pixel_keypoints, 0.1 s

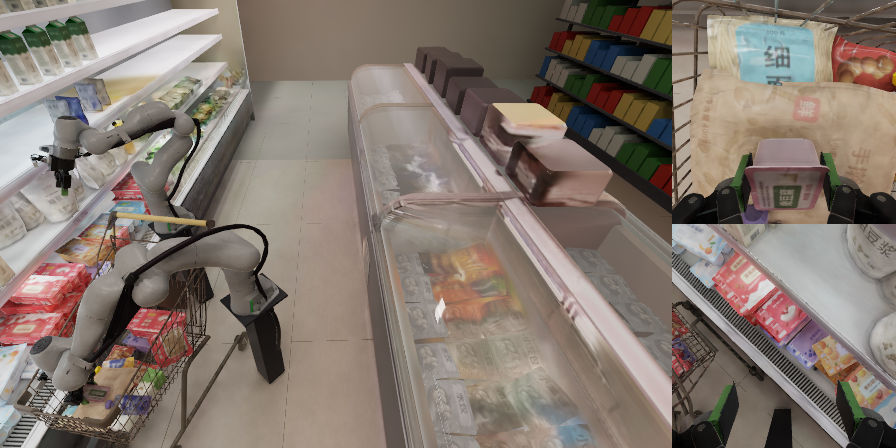R -1265 -150 1518, -33 90 28, -72 -44 54, 87. L -969 666 1294, -1 79 62, -7 -62 78, 62. Camera 1426, 0 -78 -62

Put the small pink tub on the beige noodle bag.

L241730501262735505250772497
